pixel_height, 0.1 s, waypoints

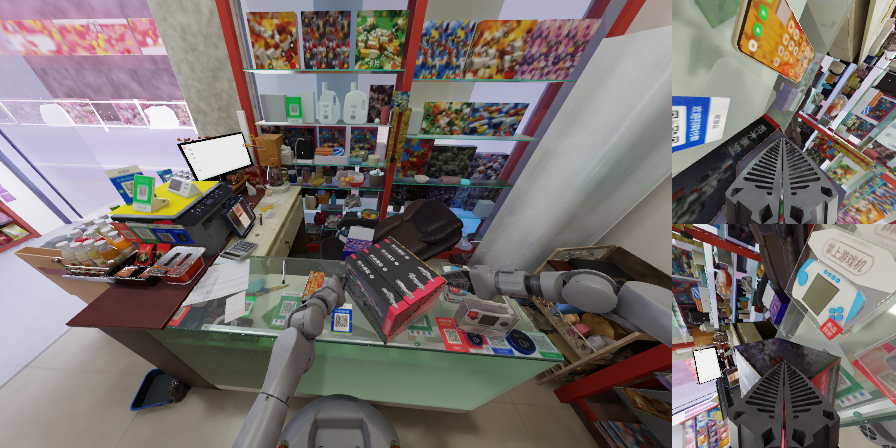R 397 571 451, -50 63 59, 32 77 -55, 0. L 40 654 505, 36 50 79, -36 -71 61, 0. Base. Camera 743, 0 58 81, 100 -1 0

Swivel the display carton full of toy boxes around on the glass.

R441279176500501501500 L346278086500500500500 B500500500
